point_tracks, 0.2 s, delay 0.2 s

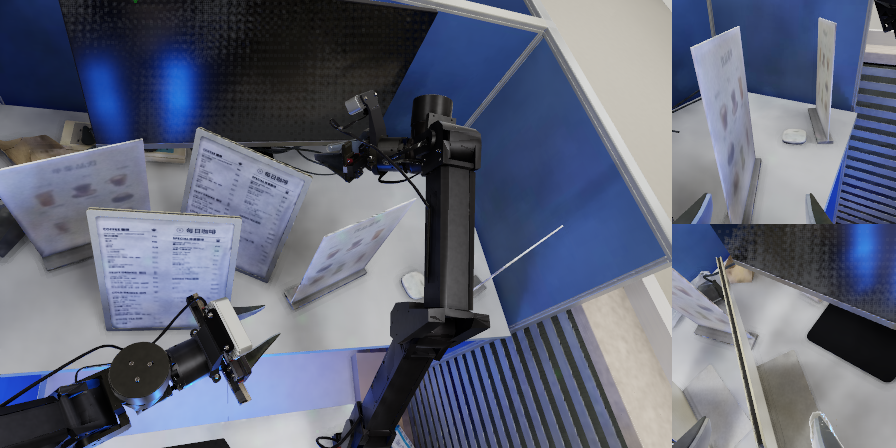R -12 -122 725, -91 -10 41, 41 -42 81, 50. L -109 151 628, 79 -33 52, 53 80 -29, 45. Camera 878, 30 -49 -82
0: (395.4, 155.7, 0.675)
1: (320.0, 159.7, 0.697)
2: (337.1, 148.2, 0.753)
10: (186.2, 364.8, 0.565)
11: (274.3, 343.3, 0.618)
12: (253.7, 306.0, 0.637)

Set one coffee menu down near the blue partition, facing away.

0: (362.1, 145.1, 0.703)
1: (288.5, 156.0, 0.698)
2: (298.6, 138.9, 0.755)
10: (185.2, 365.2, 0.565)
11: (273.3, 342.9, 0.618)
12: (252.0, 305.4, 0.637)
